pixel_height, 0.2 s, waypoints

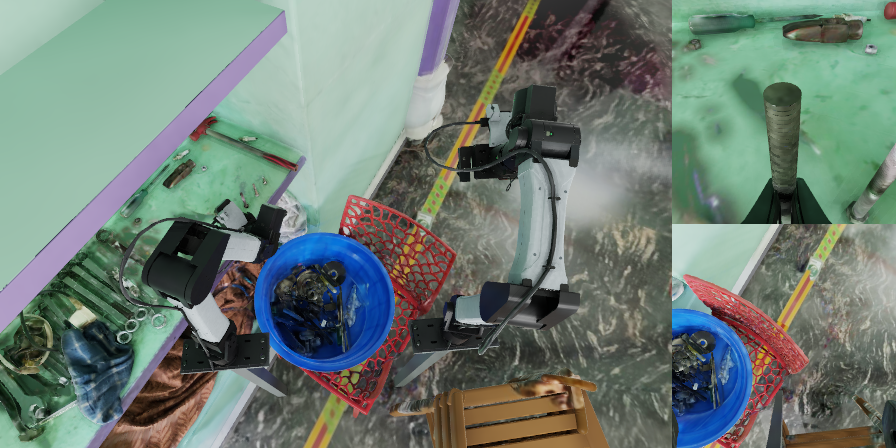R 302 641 489, -4 88 48, 100 2 6, 98. L -314 891 497, -75 37 55, 59 -1 81, 9. Camera 946, -1 87 49, 100 1 0

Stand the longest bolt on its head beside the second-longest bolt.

R483168306500500500500 L224226052500499506491
